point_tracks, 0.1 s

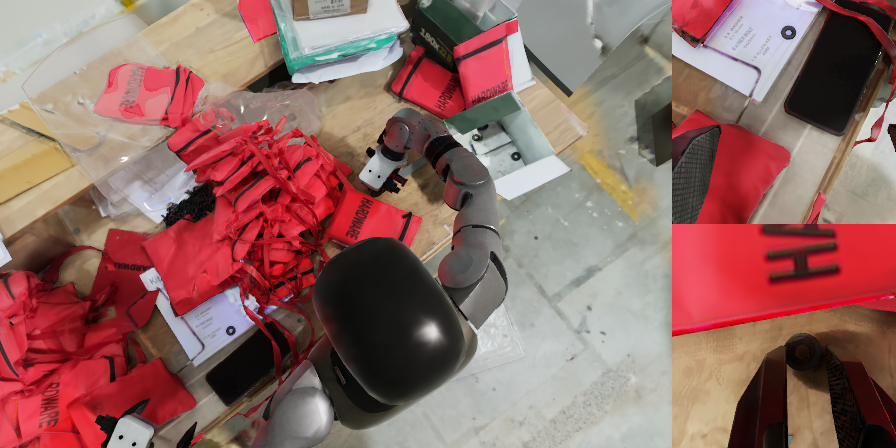R 86 -72 920, -26 63 74, -82 -55 18, 17. L -263 302 673, 28 -38 88, 92 38 -12, 82. Camera 876, -2 -28 -96
0: (395.7, 148.5, 0.831)
1: (382.8, 195.0, 0.916)
2: (368.6, 186.0, 0.923)
10: (113.7, 484.8, 0.567)
11: (197.9, 429.3, 0.667)
12: (142.0, 401.1, 0.679)

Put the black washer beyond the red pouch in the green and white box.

0: (395.7, 148.5, 0.831)
1: (379.5, 192.9, 0.918)
2: (371.8, 188.0, 0.921)
10: (113.9, 484.6, 0.567)
11: (198.1, 429.2, 0.667)
12: (142.0, 400.9, 0.679)
